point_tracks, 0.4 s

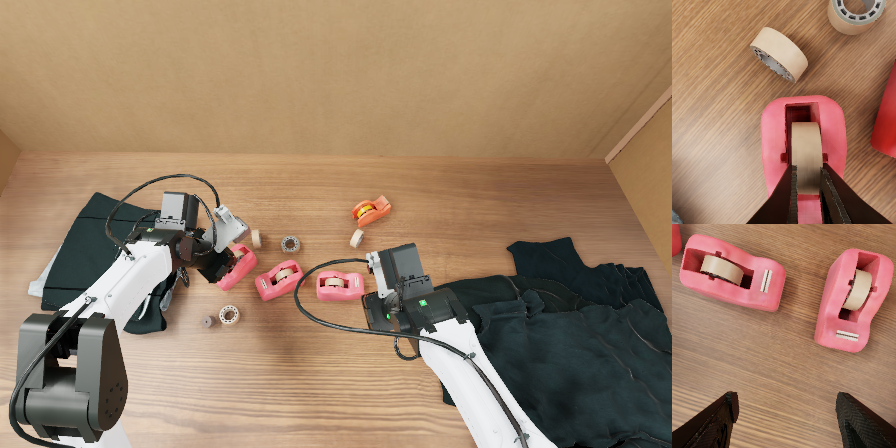R 92 151 790, -13 13 98, 96 -24 16, 57. L -227 74 902, 32 16 93, 73 59 -35, 15. Camera 889, 2 -49 -87
0: (403.7, 309.1, 0.672)
1: (365.5, 310.1, 0.783)
2: (404.1, 298.9, 0.796)
10: (194.2, 253.3, 0.790)
11: (235.0, 263.8, 0.896)
12: (224.6, 253.8, 0.908)

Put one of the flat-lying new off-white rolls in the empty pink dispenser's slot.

0: (403.7, 309.1, 0.672)
1: (365.3, 310.2, 0.783)
2: (404.3, 298.9, 0.796)
10: (195.2, 253.1, 0.796)
11: (234.7, 263.4, 0.902)
12: (226.1, 255.1, 0.913)
